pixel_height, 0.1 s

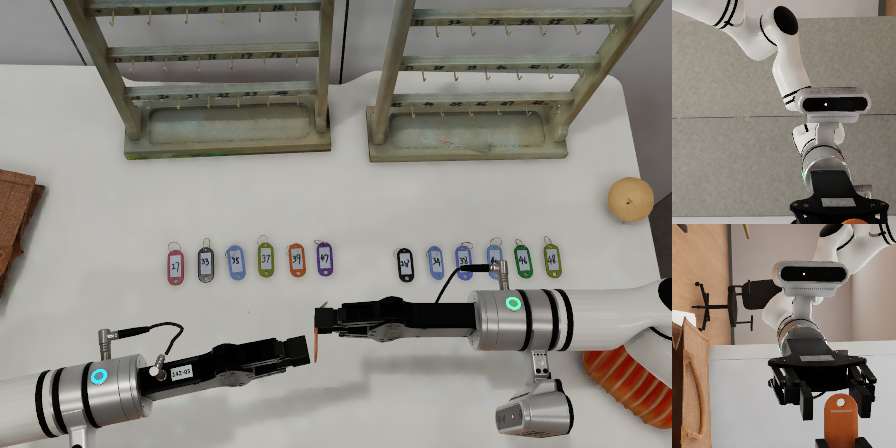R 17 587 130, -100 0 -1, 0 -100 0, 21. L -12 587 101, 98 -4 22, 5 100 -1, 35. Camera 866, 4 93 36, 100 -4 0

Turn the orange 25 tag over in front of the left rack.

R326321279500500500495 L302352279500500500501
